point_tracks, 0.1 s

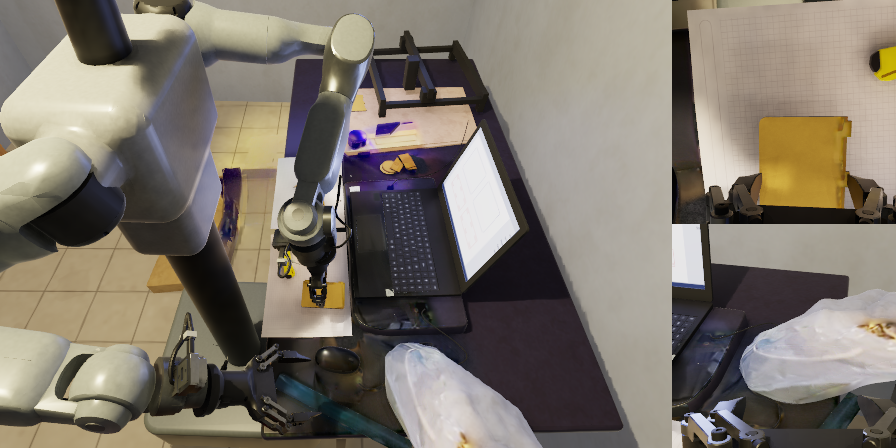R -39 274 676, 80 20 56, 24 76 -61, 89. L -32 167 969, 7 62 78, 5 -78 62, 72. Camera 901, 0 -63 -78
0: (247.1, 387.6, 0.609)
1: (306.6, 354.8, 0.709)
2: (319.6, 419.8, 0.642)
10: (317.7, 265.9, 0.875)
11: (324.0, 276.3, 0.998)
12: (321.5, 309.8, 0.941)

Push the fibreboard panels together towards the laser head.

10: (317.7, 250.7, 0.881)
11: (322.9, 264.6, 1.000)
12: (322.7, 293.2, 0.950)
